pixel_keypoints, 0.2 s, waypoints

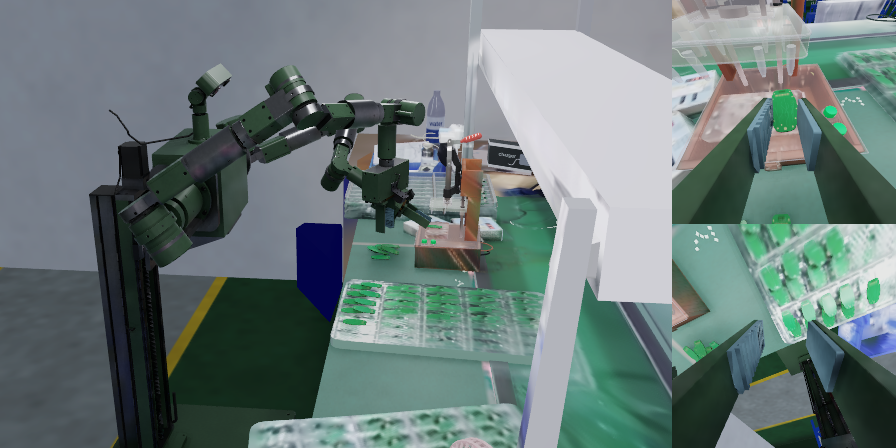R 120 1 1843, 0 94 34, -54 29 -79, 38. L 248 -9 2099, 84 55 -2, -25 35 -90, 21. Camera 824, 0 -94 -34

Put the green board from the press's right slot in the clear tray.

R550431507555495508543506506 L544458503578496503580490499
